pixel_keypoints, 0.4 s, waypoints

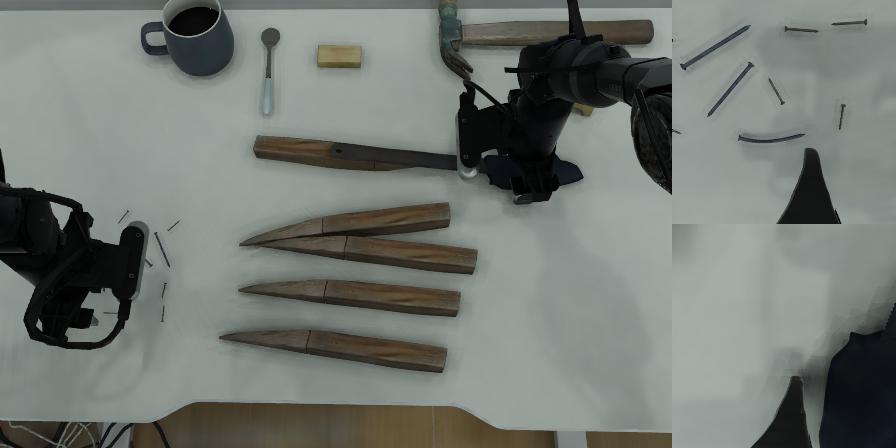R 230 -66 925, 4 41 91, -10 -91 41, 69. L -280 85 835, 4 41 91, -6 91 -40, 49. Camera 842, -3 -41 -91

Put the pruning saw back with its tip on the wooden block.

R698348500683448510675398492 L218552501252652500264568501
